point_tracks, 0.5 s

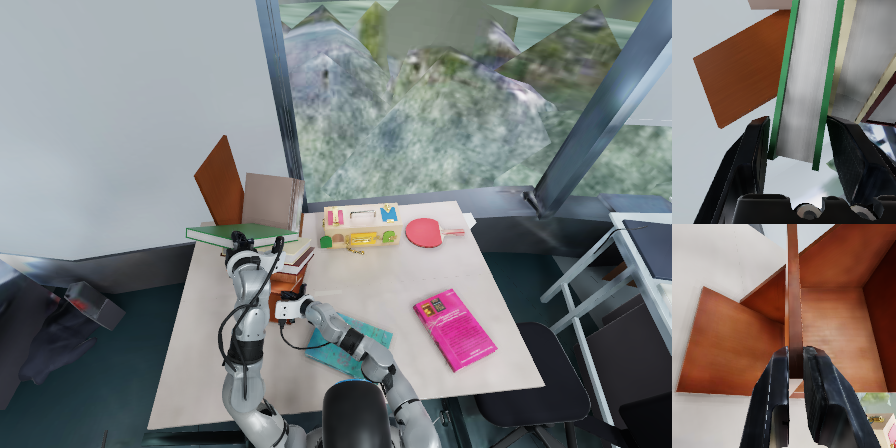R -163 220 945, -73 -18 66, 14 -98 -11, 9. L -224 41 683, -45 -43 78, -26 90 35, 36. Camera 1044, -3 -65 -76
0: (309.6, 309.3, 0.866)
1: (282.8, 299.8, 0.946)
2: (284.0, 290.7, 0.943)
10: (248.0, 272.1, 0.589)
11: (234.3, 253.1, 0.693)
12: (237.9, 230.9, 0.673)

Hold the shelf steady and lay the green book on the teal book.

0: (309.6, 309.3, 0.866)
1: (283.0, 298.4, 0.946)
2: (283.8, 292.2, 0.944)
10: (248.1, 272.1, 0.589)
11: (235.5, 245.9, 0.686)
12: (236.8, 238.1, 0.679)
